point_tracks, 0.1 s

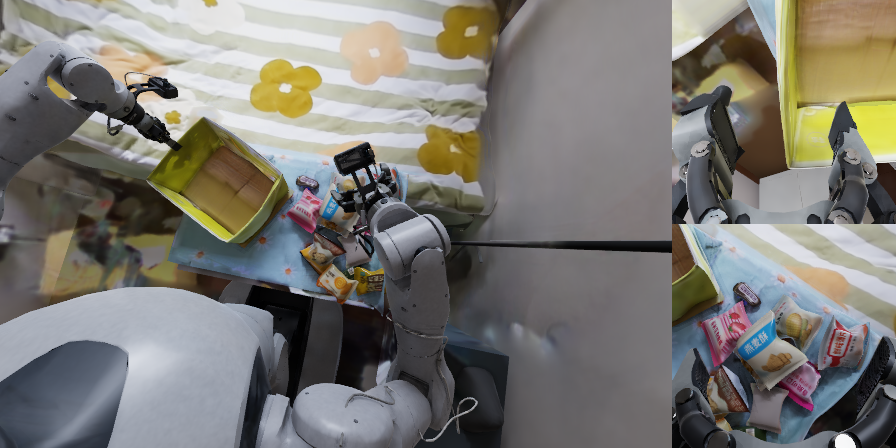R 48 -99 611, -29 -55 78, 91 -41 5, 121. L -473 -236 748, 9 21 97, 82 54 -19, 71. Camera 868, 0 -14 -99
0: (378.6, 207.1, 0.517)
1: (328.8, 193.3, 0.607)
2: (384.4, 168.7, 0.614)
10: (131.9, 113.7, 0.631)
11: (178.9, 147.8, 0.739)
12: (156.3, 132.2, 0.756)

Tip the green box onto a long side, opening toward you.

0: (378.4, 207.3, 0.517)
1: (328.6, 193.5, 0.607)
2: (384.2, 168.8, 0.614)
10: (131.8, 113.6, 0.631)
11: (178.7, 147.6, 0.739)
12: (156.4, 132.2, 0.756)
